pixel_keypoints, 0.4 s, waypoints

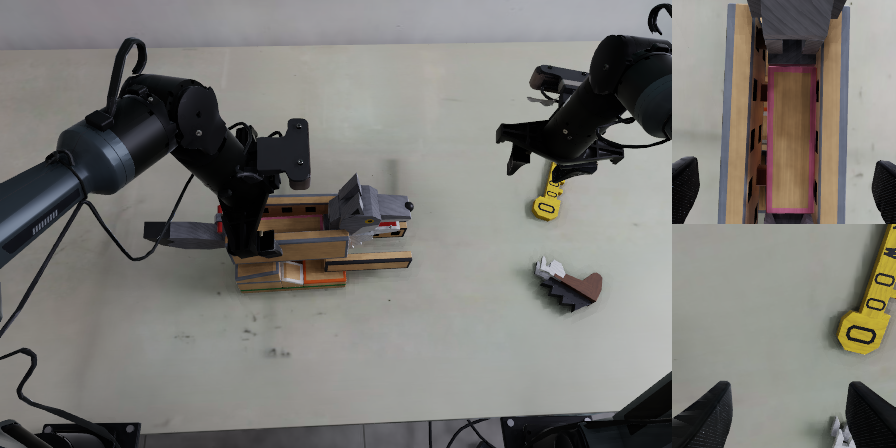R 290 -81 707, -8 38 92, 98 18 1, 60. L -83 -13 622, 29 40 87, 6 90 -43, 98. Camera 717, 2 -44 -90

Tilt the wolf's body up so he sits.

R765367562696424556751449543 L390415501436551500435424502
